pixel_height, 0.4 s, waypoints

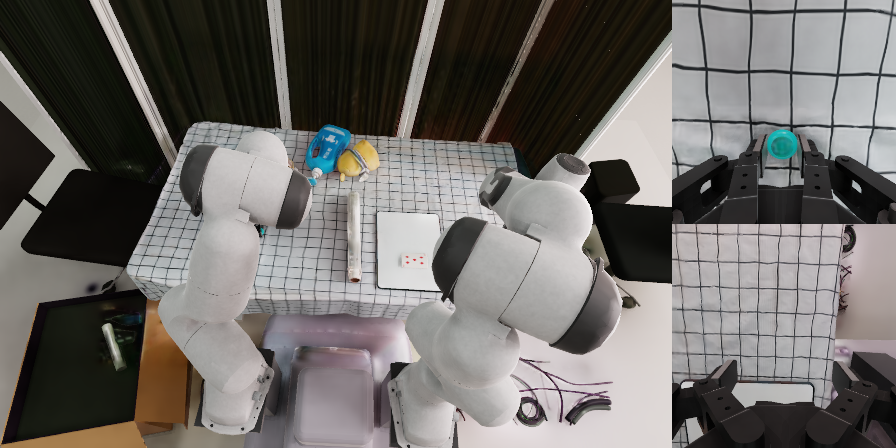R 504 899 525, 1 100 0, -4 0 -100, 85. L -237 1086 679, 1 100 0, -4 0 -100, 27. Camera 1108, 2 84 54, 100 -2 0

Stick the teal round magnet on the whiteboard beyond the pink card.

R509243209500500500501 L263225044500501501473
